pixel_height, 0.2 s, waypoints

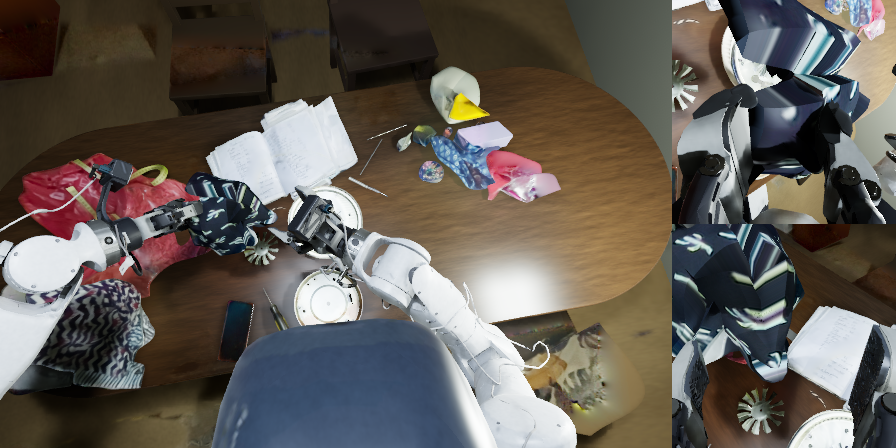R -99 659 220, -85 15 51, 51 -1 86, 85. L -274 661 221, 60 59 55, 71 -70 -2, 32. Camera 1030, 0 96 28, 100 0 0

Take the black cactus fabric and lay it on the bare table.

R280219338500505503497 L192210369500500500468
